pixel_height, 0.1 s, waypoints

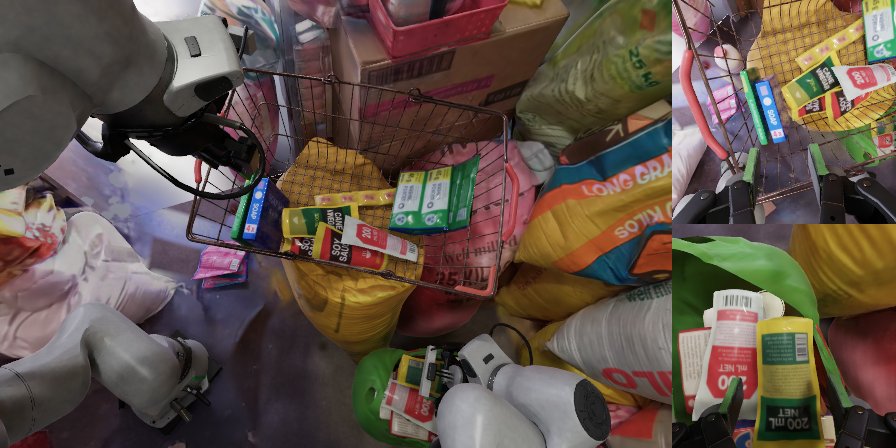R 200 835 40, -35 92 15, 23 -7 97, 76. L -141 423 286, 14 96 22, 93 -5 -37, 46. Camera 1122, 0 91 42, 100 0 0

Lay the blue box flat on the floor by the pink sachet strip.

R432377287501500500501 L253184649499488508499
